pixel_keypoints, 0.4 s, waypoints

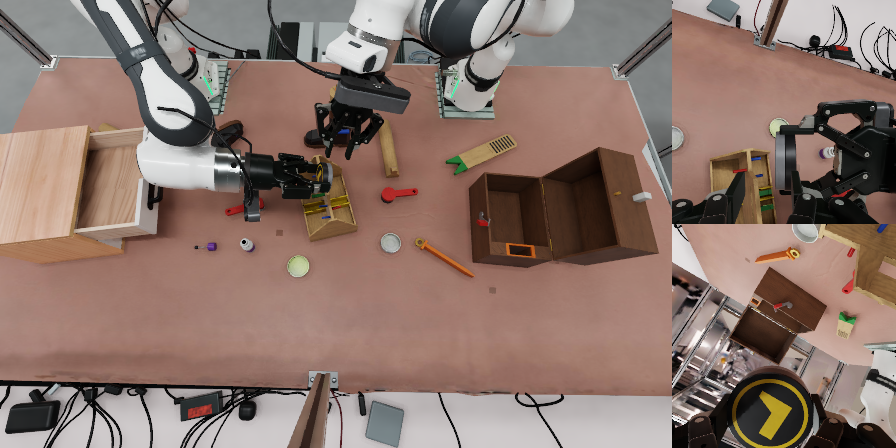R -26 -104 660, 95 3 32, -21 -67 71, 69. L 5 -150 619, -26 71 65, -94 -4 -33, 42. Camera 936, 0 -32 -95

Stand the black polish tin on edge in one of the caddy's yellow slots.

R438434518492450543489431497 L519309500489391502515396499
